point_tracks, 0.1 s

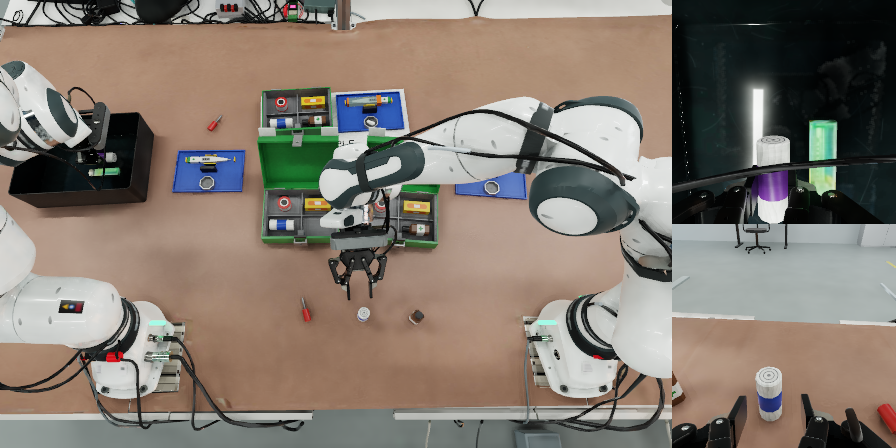R 57 170 963, 7 99 15, -100 8 -4, 50. L -675 -194 1149, 0 34 94, 5 94 -34, 27. Camera 1034, -1 -35 -94
0: (356.5, 245.9, 0.944)
1: (374.0, 293.3, 0.964)
2: (345.2, 295.8, 0.961)
10: (76.0, 133.5, 1.036)
11: (100.2, 163.7, 1.141)
12: (102.6, 149.4, 1.157)

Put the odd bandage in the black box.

0: (358.3, 245.3, 0.942)
1: (376.8, 292.3, 0.963)
2: (347.8, 295.2, 0.961)
10: (76.0, 132.7, 1.037)
11: (101.5, 158.9, 1.146)
12: (102.5, 152.8, 1.153)
